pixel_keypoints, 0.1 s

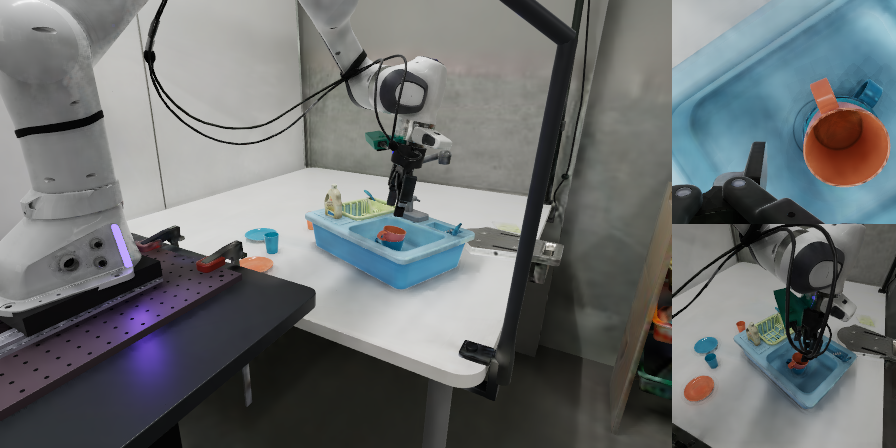R 141 -32 980, -20 93 32, -7 -34 94, 85. Camera 454, 0 -94 -34

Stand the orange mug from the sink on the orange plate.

R574416513566498510557476516
